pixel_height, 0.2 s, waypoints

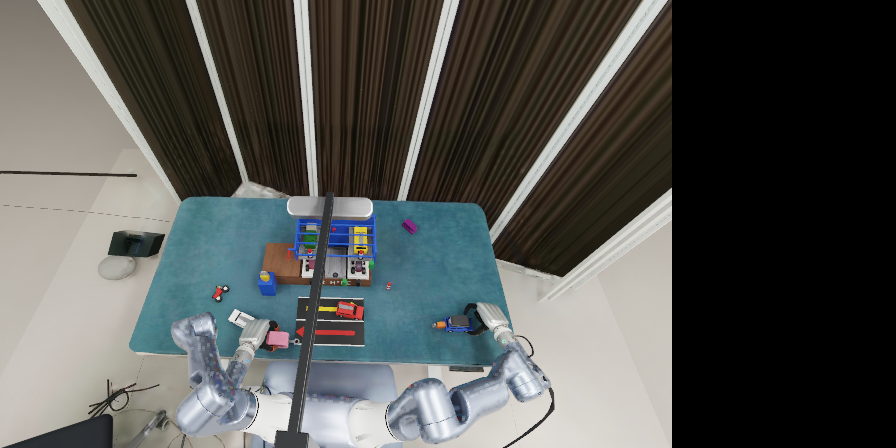R 472 1228 418, -71 71 1, 1 -1 100, 59, tips -25 88 119, -39 136 135, -34 77 77, -48 82 64, -65 80 58. L -206 1230 358, 57 82 -2, 4 -1 100, 43, tips -5 95 121, 12 128 148, 13 82 72, 32 78 72, 49 80 66. Camera 1273, 0 82 57, 100 0 0

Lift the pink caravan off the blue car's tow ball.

R468322046500500500506i500500500 L276340037500500499485t500500500i500500500
